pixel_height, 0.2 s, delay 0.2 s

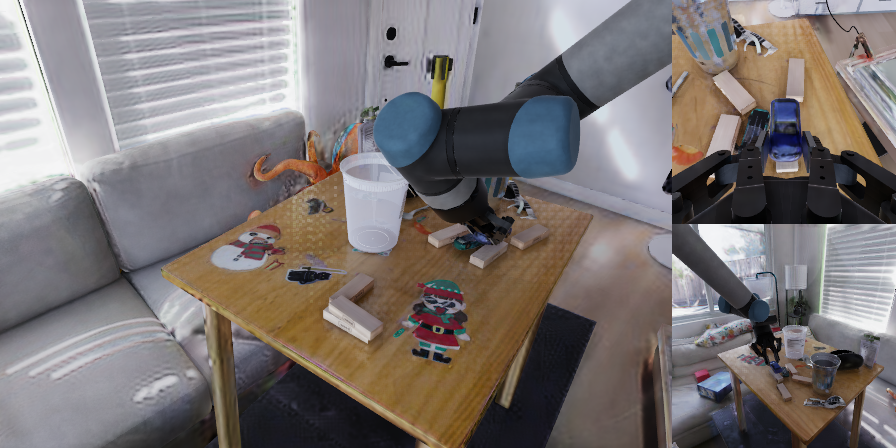R 229 367 592, 54 72 44, 64 -1 -77, 30. Camera 431, 0 52 86, 100 0 0

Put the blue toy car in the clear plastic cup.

R439146184468499540470
